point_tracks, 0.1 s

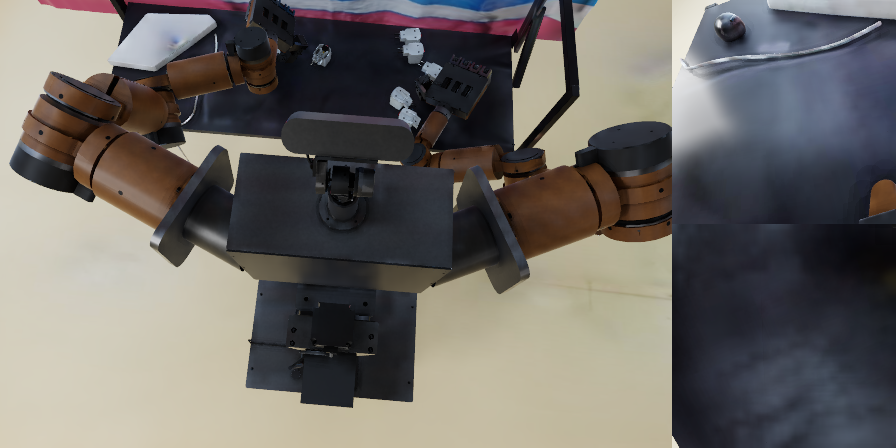R 333 -396 1428, 4 9 100, -92 39 0, 18, tips -96 -81 142, -82 -95 141, -59 -112 140, -37 -90 43, -19 -109 36. L -203 -539 1448, -42 34 84, -44 -89 14, 89, tips -94 65 156, -130 157 151, -107 179 150, -36 90 44, -19 109 34. Camera 1281, 1 -27 -96
0: (457.2, 73.9, 1.308)
1: (454.5, 87.6, 1.428)
2: (442.6, 92.6, 1.428)
3: (-0.096, -0.081, 0.142)
4: (-0.082, -0.095, 0.141)
5: (-0.059, -0.112, 0.140)
6: (-0.037, -0.090, 0.043)
7: (-0.019, -0.109, 0.036)
10: (281.1, 16.5, 1.347)
11: (260.7, 29.3, 1.456)
12: (276.0, 59.8, 1.441)
13: (-0.094, 0.065, 0.156)
14: (-0.130, 0.157, 0.151)
15: (-0.107, 0.179, 0.150)
16: (-0.036, 0.090, 0.044)
17: (-0.019, 0.109, 0.034)

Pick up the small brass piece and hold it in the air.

0: (457.4, 73.9, 1.310)
1: (454.3, 87.6, 1.429)
2: (442.9, 92.6, 1.429)
3: (-0.096, -0.080, 0.143)
4: (-0.082, -0.094, 0.141)
5: (-0.058, -0.111, 0.139)
10: (281.1, 16.5, 1.347)
11: (260.7, 29.3, 1.456)
12: (275.9, 59.7, 1.441)
13: (-0.094, 0.066, 0.156)
16: (-0.037, 0.090, 0.043)
17: (-0.019, 0.110, 0.034)
